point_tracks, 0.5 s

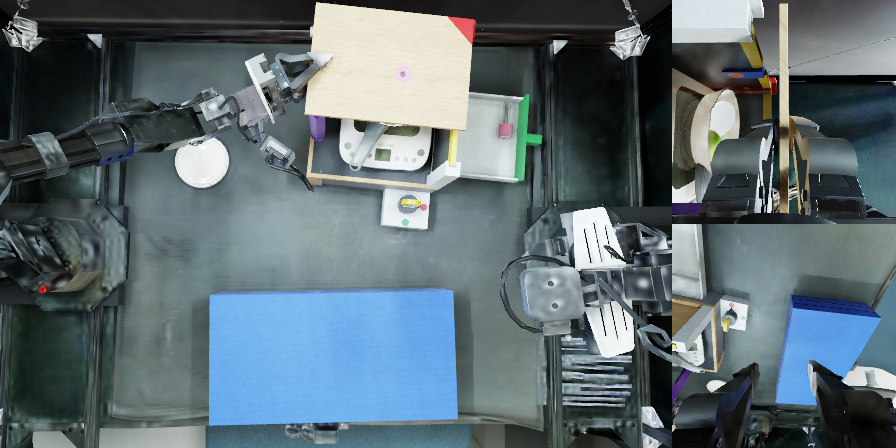R 247 71 553, -34 13 93, 14 99 -8, 45. L -15 -235 635, 91 -41 6, 3 -7 -100, 6. Camera 848, 2 -8 -100
0: (622.9, 279.9, 0.441)
1: (527.9, 255.0, 0.556)
2: (537.3, 306.8, 0.550)
10: (249.3, 93.9, 0.628)
11: (325.9, 57.1, 0.622)
12: (325.8, 65.1, 0.648)

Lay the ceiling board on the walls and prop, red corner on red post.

0: (622.9, 279.8, 0.441)
1: (527.9, 255.0, 0.556)
2: (537.3, 306.8, 0.551)
10: (250.5, 95.1, 0.639)
11: (325.7, 59.9, 0.636)
12: (325.6, 65.9, 0.656)
